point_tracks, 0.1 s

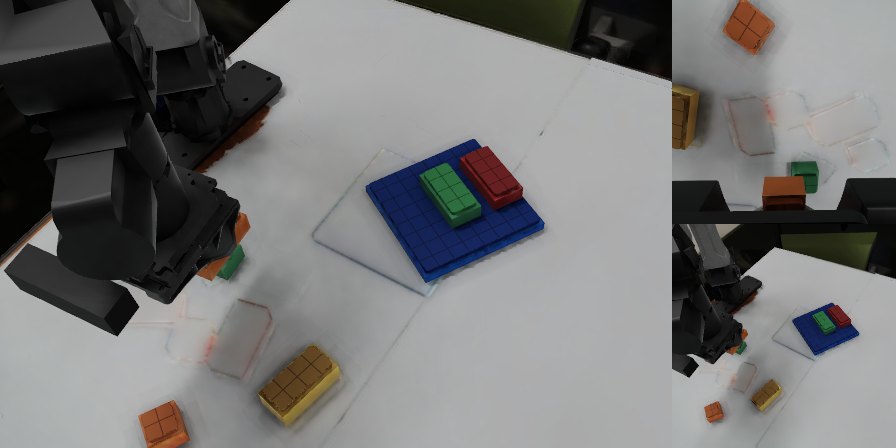R -107 12 673, 12 59 80, -87 -32 37, 29. Camera 605, -12 -61 -79
0: (174.3, 146.0, 0.577)
1: (237.2, 246.5, 0.664)
2: (192.0, 228.4, 0.682)

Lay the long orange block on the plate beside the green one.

0: (227.9, 121.3, 0.580)
1: (281.8, 220.7, 0.670)
2: (237.3, 212.9, 0.682)
